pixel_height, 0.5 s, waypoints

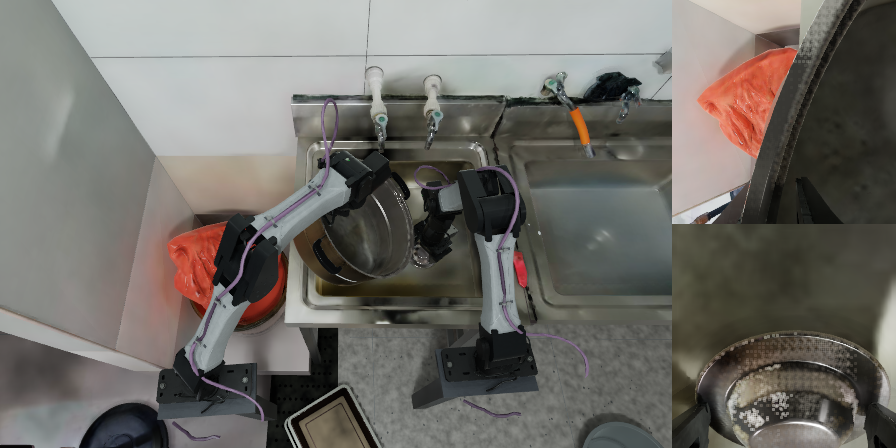R 243 1120 490, -13 98 -13, 63 -2 -77, 70. L -62 832 496, -46 79 40, 87 48 5, 15. Camera 1137, -1 89 46, 100 1 0

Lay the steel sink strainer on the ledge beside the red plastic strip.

R423253013500500500447 L314201305500500500485
